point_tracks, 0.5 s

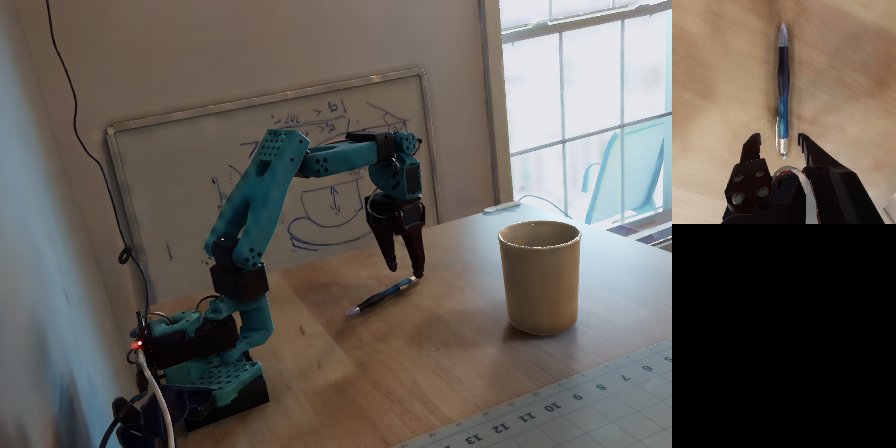R 83 50 727, 12 95 29, -65 -14 74, 35. Camera 324, -15 -94 -32
0: (393.6, 170.6, 0.693)
1: (418.5, 268.4, 0.707)
2: (386.4, 259.9, 0.748)

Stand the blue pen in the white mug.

0: (394.5, 181.6, 0.699)
1: (419.6, 278.2, 0.713)
2: (387.8, 269.3, 0.754)
